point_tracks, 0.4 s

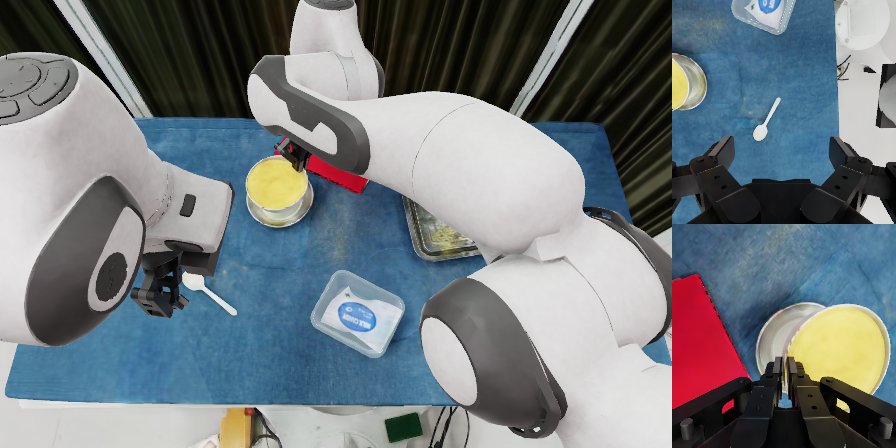R -69 -120 849, -18 54 82, -72 49 -49, 5. L -185 54 554, 1 41 91, -14 90 -41, 85. Camera 842, 0 -39 -92
0: (308.5, 116.1, 0.750)
1: (305.4, 159.5, 0.855)
2: (295.6, 164.9, 0.843)
10: (153.1, 228.1, 0.444)
11: (178.0, 307.1, 0.532)
12: (200.6, 228.9, 0.575)

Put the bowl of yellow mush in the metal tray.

0: (306.4, 114.6, 0.748)
1: (301.6, 159.0, 0.851)
2: (293.7, 163.3, 0.841)
